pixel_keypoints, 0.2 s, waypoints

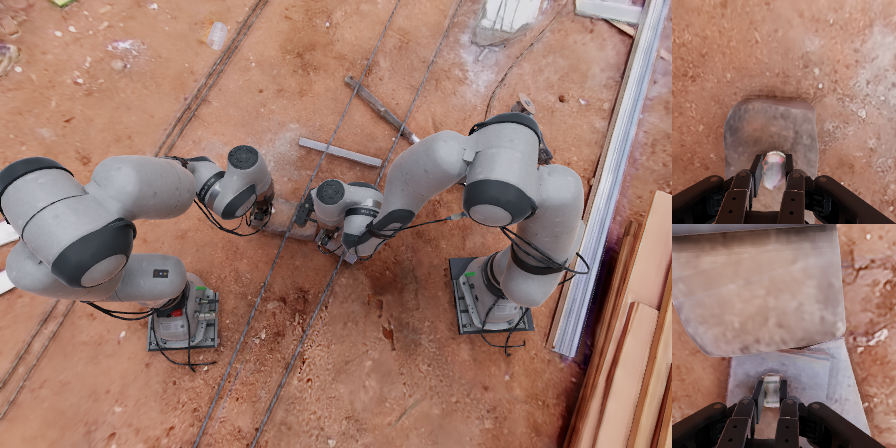R -14 29 1285, -1 30 95, 41 -87 28, 20. L -213 -49 1235, -1 30 95, 19 -94 29, 26. Camera 1263, 0 -29 -96

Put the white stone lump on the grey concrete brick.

R496496499494516501497508497 L426456500434473497432481503
